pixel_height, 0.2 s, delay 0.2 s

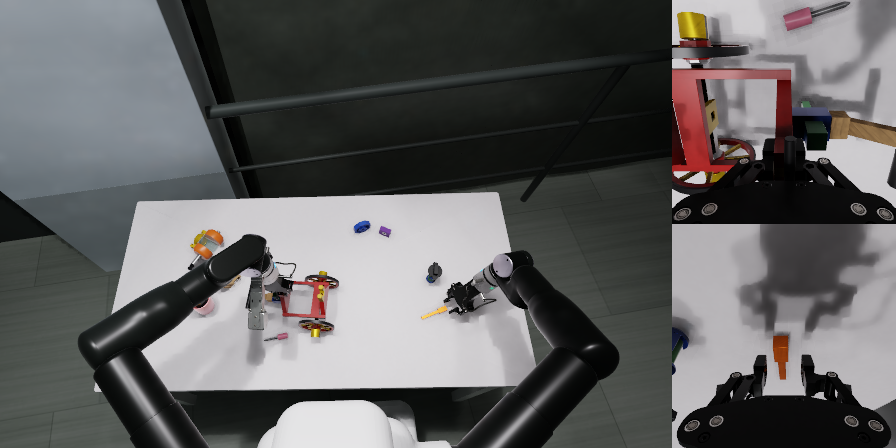R 335 1230 370, -39 91 -14, 34 0 -94, 28. L -150 1150 383, 16 99 -2, -98 16 10, 12. Camera 1277, 0 89 46, 100 0 0

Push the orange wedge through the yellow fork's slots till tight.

R451305047500500500499 L286292126500500511488
